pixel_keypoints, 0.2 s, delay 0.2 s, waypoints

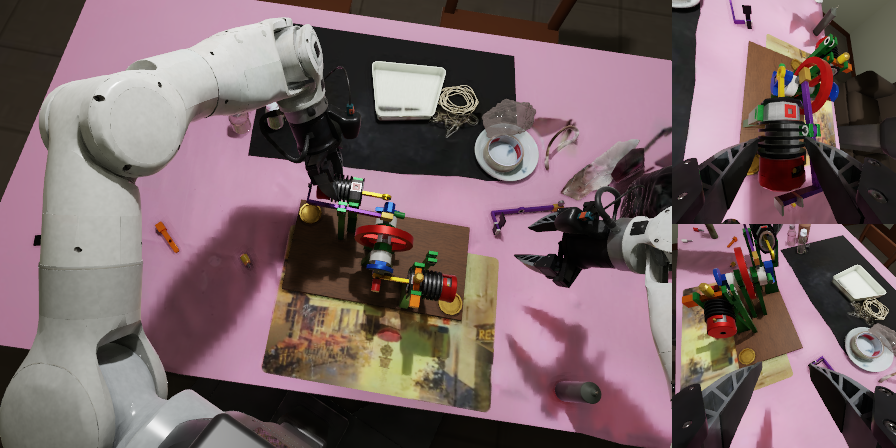R 338 35 785, -48 2 88, 48 -83 28, 56. L -1 -72 847, 31 73 60, -16 67 -73, 54. Camera 960, 0 -33 -95

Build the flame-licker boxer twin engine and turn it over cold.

R763532498687556499702505498 L478367513498455532500439496
